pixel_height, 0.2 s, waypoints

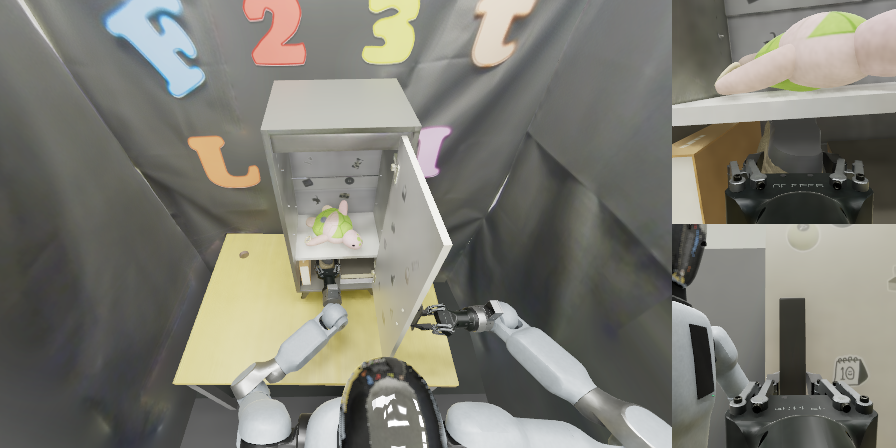R 226 768 321, -98 -17 -8, -8 0 100, 30. L -43 1004 715, -13 6 99, 99 7 12, 69. Camera 1266, 0 74 67, 100 0 0

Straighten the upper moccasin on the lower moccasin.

R413318498500502500470 L326256263500499499459
